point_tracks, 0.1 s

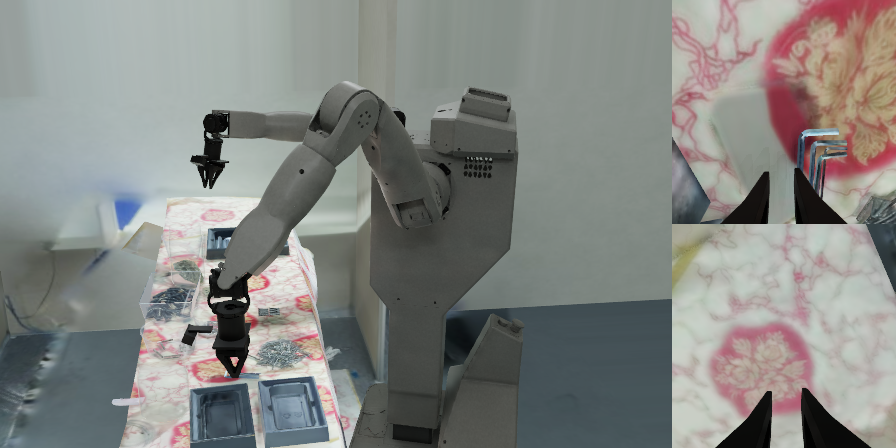R -433 -132 2518, -15 97 18, -93 -20 31, 18. L -217 314 1589, 1 93 38, 4 -38 93, 15. Base. Head 22 56. Camera 866, 0 -94 -34
0: (212.6, 149.9, 2.496)
1: (213.2, 186.1, 2.512)
2: (203.3, 183.9, 2.524)
10: (231.4, 321.8, 1.544)
11: (236.0, 366.5, 1.606)
12: (233.3, 375.7, 1.573)
base: (0.000, 0.000, 0.000)
head: (0.380, 0.983)

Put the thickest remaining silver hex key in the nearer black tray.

0: (212.5, 149.9, 2.496)
1: (213.2, 186.0, 2.512)
2: (203.4, 183.9, 2.524)
10: (234.1, 322.0, 1.545)
11: (238.8, 366.4, 1.607)
12: (236.1, 375.9, 1.574)
head: (0.380, 0.984)
